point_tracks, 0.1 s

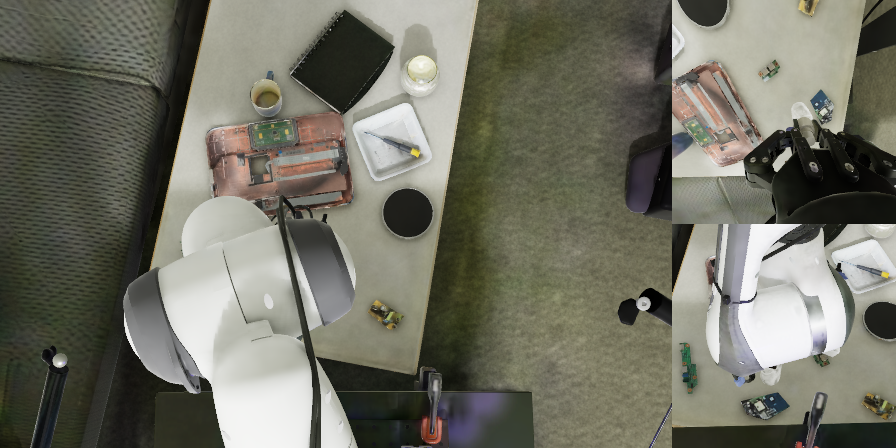R -122 96 1367, 0 15 99, -26 96 -14, 28. Camera 1470, 0 -15 -99
0: (263.5, 270.2, 1.248)
1: (273.5, 263.3, 1.370)
2: (266.5, 288.4, 1.364)

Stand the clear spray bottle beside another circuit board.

0: (252.9, 263.2, 1.229)
1: (262.5, 264.4, 1.349)
2: (258.4, 274.7, 1.346)
